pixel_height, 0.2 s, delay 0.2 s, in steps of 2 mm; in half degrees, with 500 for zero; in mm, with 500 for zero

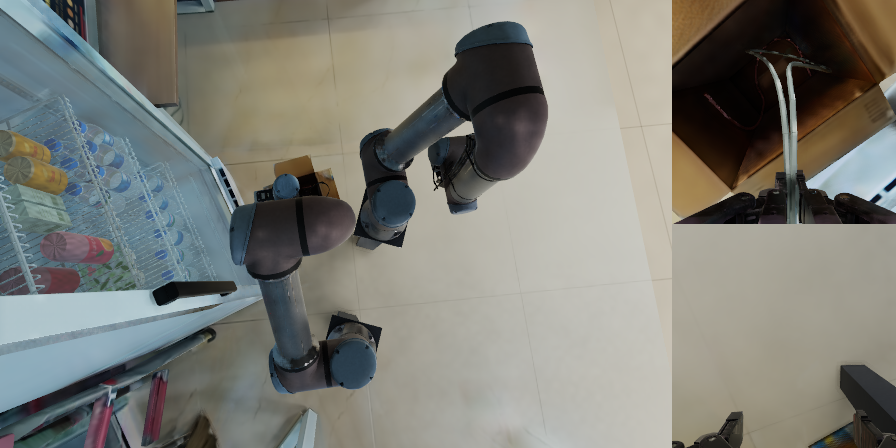R 380 1228 390, -16 99 5, -28 0 -96, 87. L -208 1311 300, -21 97 9, -39 0 -92, 9. Camera 1778, 0 99 16, 100 0 0

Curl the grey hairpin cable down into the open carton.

R441171275500500500501 L287200220501519493491
